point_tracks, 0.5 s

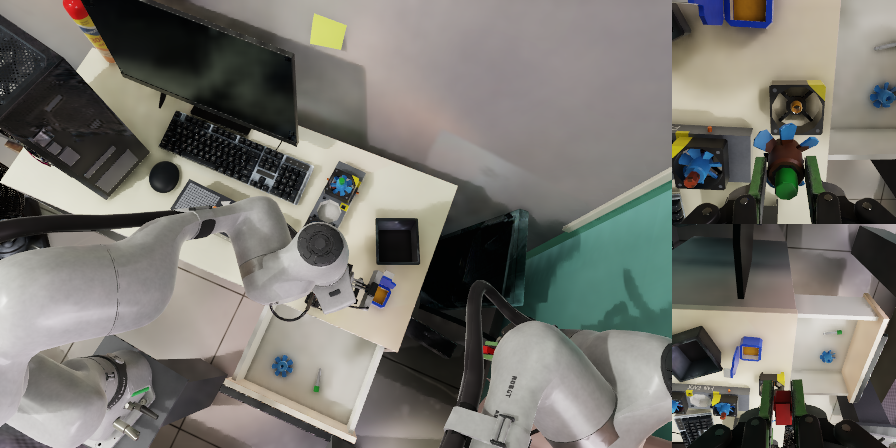R 285 232 789, -26 20 95, -30 91 -28, 12. L -25 127 979, 0 28 96, -37 89 -26, 27. Camera 1147, 1 -29 -96
0: (539.7, 358.0, 0.676)
1: (495.2, 343.3, 0.794)
2: (491.6, 361.0, 0.785)
10: (323.7, 271.3, 0.864)
11: (321.1, 290.7, 0.973)
12: (329.0, 271.1, 0.986)

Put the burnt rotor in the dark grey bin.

0: (539.7, 358.0, 0.676)
1: (494.6, 346.5, 0.792)
2: (492.3, 357.7, 0.786)
10: (392.7, 223.4, 0.876)
11: (385.5, 243.1, 0.988)
12: (385.9, 234.5, 0.994)
